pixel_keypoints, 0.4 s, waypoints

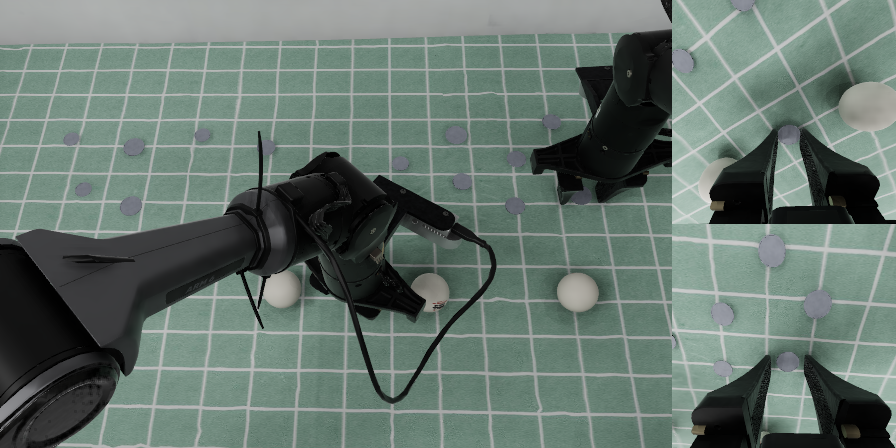R 276 -38 772, 4 43 90, 100 -5 -2, 38. L 23 75 724, 8 41 91, 84 46 -28, 24. Camera 689, -4 -47 -88

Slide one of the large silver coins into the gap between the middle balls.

R782360500723451500771447500 L516590489534667489503638488
